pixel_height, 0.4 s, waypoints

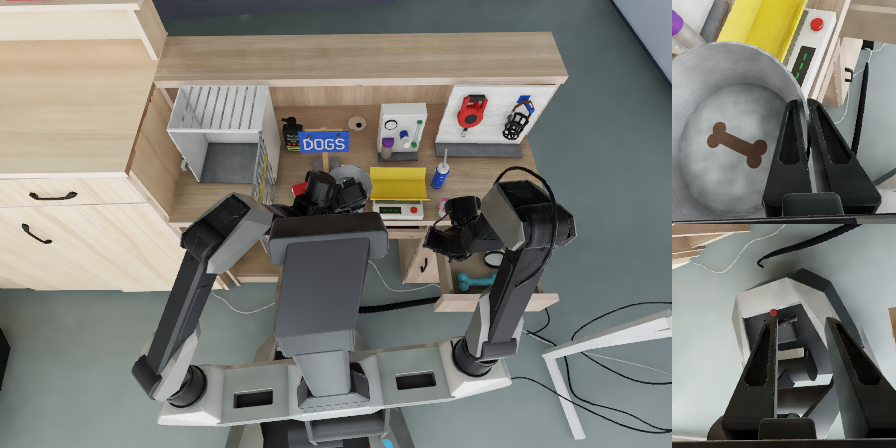R 234 894 391, -26 91 31, 90 35 -26, 27. L 48 811 476, 71 52 47, 37 29 -88, 5. Camera 997, -1 89 46, 100 2 0

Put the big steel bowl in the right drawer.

R431248103500500500499 L398241092495502503495
